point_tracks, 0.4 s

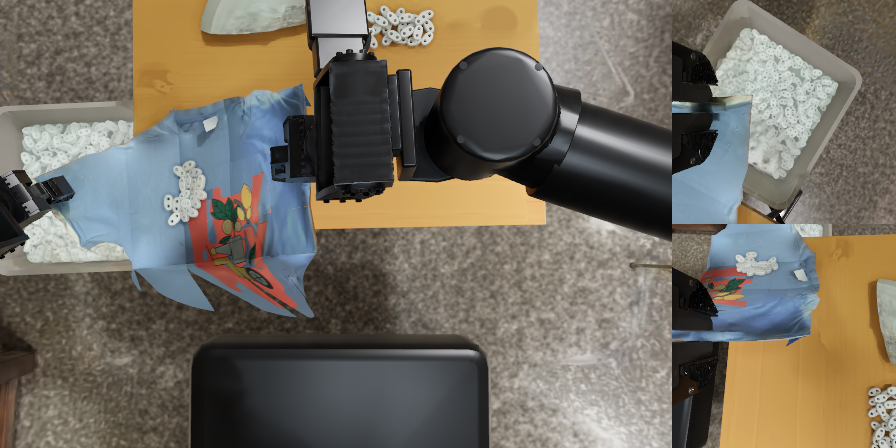R -32 -60 692, -20 3 98, 98 -3 20, 9. L -385 -31 839, -8 -10 99, 84 -54 1, 9. Camera 907, -1 -4 -100
0: (326.9, 153.5, 0.574)
1: (293.7, 169.5, 0.689)
2: (319.7, 169.1, 0.695)
10: (9.7, 208.0, 0.720)
11: (57.7, 195.2, 0.839)
12: (39.4, 207.0, 0.839)

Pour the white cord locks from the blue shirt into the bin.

0: (304.9, 147.4, 0.538)
1: (274.6, 165.3, 0.652)
2: (293.6, 165.1, 0.657)
10: (13.4, 199.6, 0.740)
11: (61.7, 197.1, 0.860)
12: (49.5, 205.2, 0.860)
